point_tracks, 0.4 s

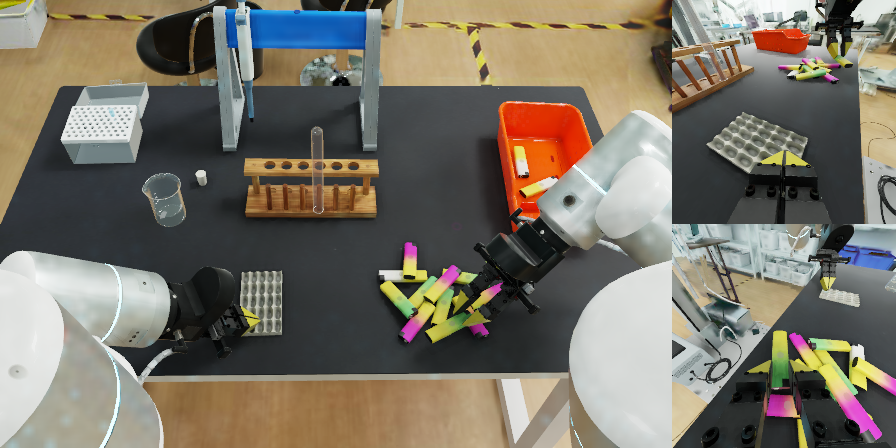R 199 141 933, -64 71 29, -49 -67 56, 21. L -135 156 953, 62 20 76, 44 70 -55, 0. Camera 859, 1 -63 -78
0: (521.8, 261.8, 0.898)
1: (473.1, 325.5, 0.922)
2: (457.2, 305.6, 0.945)
10: (189.2, 316.1, 0.862)
11: (252.9, 327.7, 0.947)
12: (248.2, 317.7, 0.959)

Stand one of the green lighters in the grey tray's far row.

0: (524.3, 252.4, 0.881)
1: (472.5, 315.1, 0.908)
2: (459.7, 299.1, 0.926)
10: (189.2, 316.1, 0.862)
11: (252.8, 327.8, 0.947)
12: (248.2, 317.7, 0.958)
